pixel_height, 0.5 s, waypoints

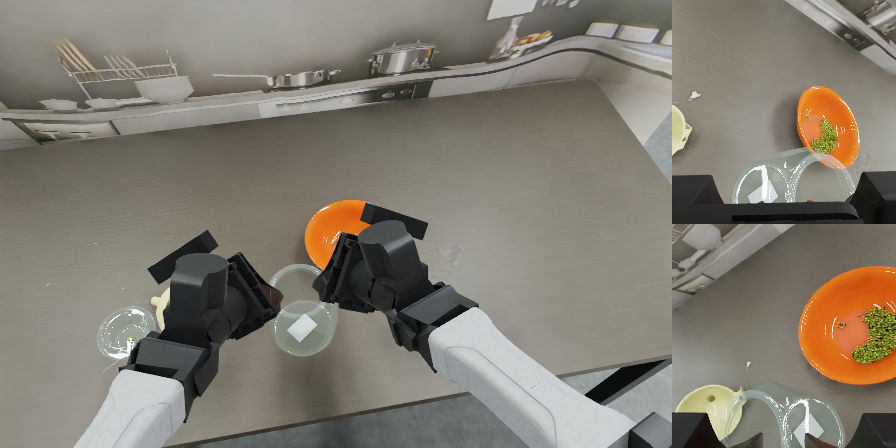R -13 681 360, -46 59 66, 83 55 9, 35. L -103 684 337, 20 60 77, 82 -54 21, 37. Camera 824, 0 82 58, 100 0 0

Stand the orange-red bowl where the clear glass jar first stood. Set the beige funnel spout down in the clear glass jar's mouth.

R328288143500500500498 L268298145503500499499
